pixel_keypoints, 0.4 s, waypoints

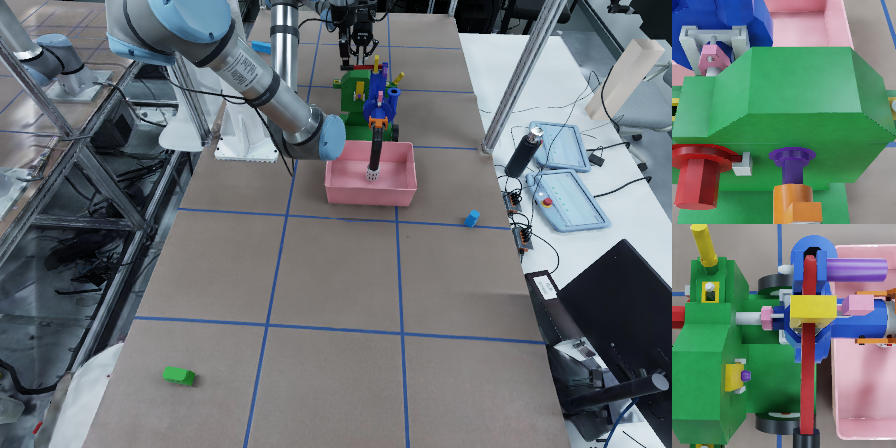R 35 -540 1131, 9 56 82, -8 83 -56, 45. L 96 -631 1364, -4 91 42, -100 -7 4, 18. Camera 1012, 0 -57 -82

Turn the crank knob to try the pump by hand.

R508197500511247498510261502 L535215506530266506535267506
